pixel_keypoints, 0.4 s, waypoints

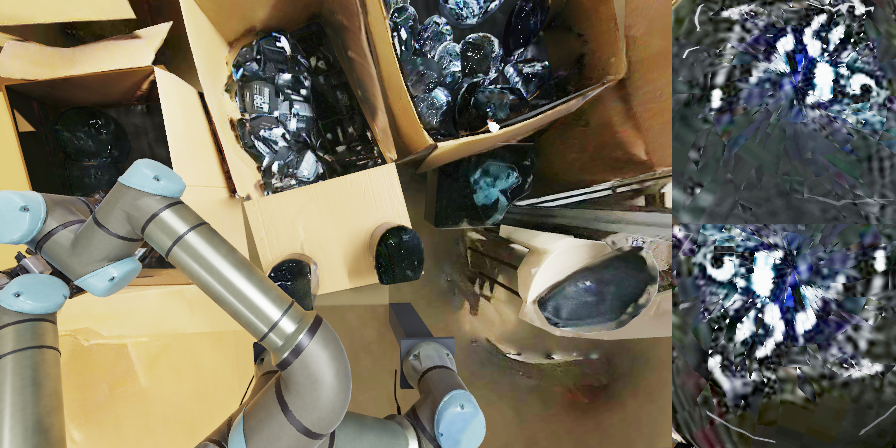R -486 -12 678, -12 -1 99, -59 -80 -8, 88. L -604 75 684, 24 -31 92, 59 80 12, 88. Camera 1089, 1 13 -99

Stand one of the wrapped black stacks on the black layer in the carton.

R275495533321519528294470528 L210574537280565531253517531
